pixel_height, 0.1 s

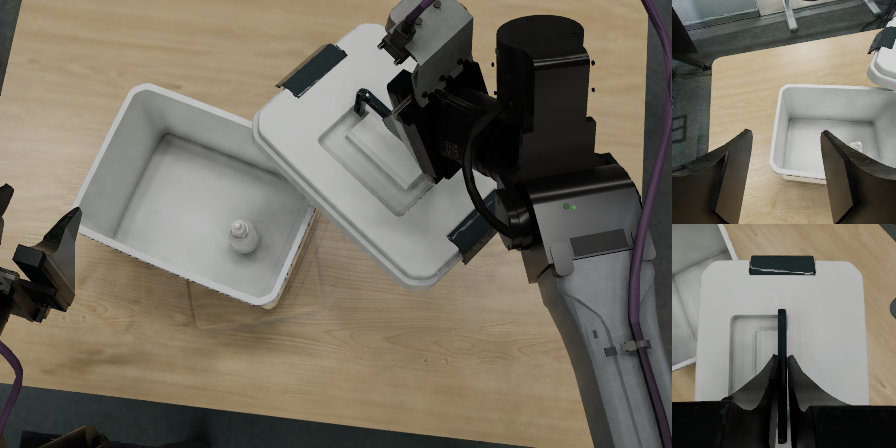R 55 695 262, -61 56 55, 70 7 71, 7. L -249 652 166, 27 17 95, 96 7 -29, 56. Camera 949, 0 97 23, 100 0 0

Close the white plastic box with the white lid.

R346123265513484499493 L036208297500500500500
